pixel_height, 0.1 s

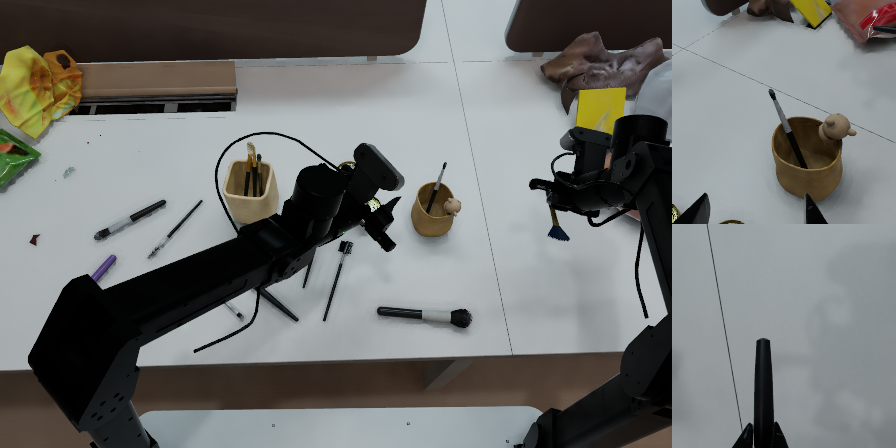R 366 717 408, -16 91 38, 97 22 -11, 9. L 78 670 399, 70 40 59, 61 9 -78, 42. Camera 849, 0 89 45, 100 0 0

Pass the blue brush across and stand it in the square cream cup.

R539197145494506504491 L380188193512502496501
